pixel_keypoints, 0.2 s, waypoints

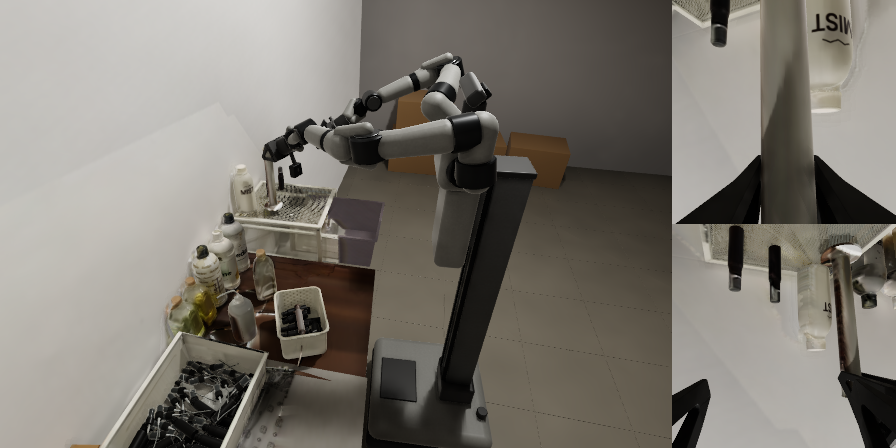R -66 -307 1505, -80 54 25, 12 55 -83, 89. L -235 -237 1399, -67 21 71, -58 45 -68, 30. Camera 982, 0 -83 -56

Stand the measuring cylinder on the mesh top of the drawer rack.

R508348500481368503484387497 L455380516432399523436396508
